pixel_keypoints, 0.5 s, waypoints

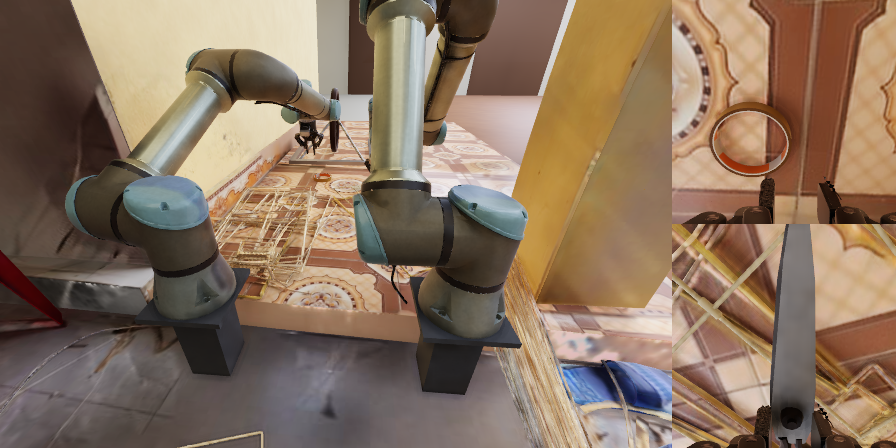R 184 -173 1114, 14 67 73, -92 -19 35, 26. L -121 -353 1361, 3 63 78, -100 -4 7, 28. Camera 531, 0 -87 -50

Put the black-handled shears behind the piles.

R563381656561415653557415640 L472358500469391500481391500
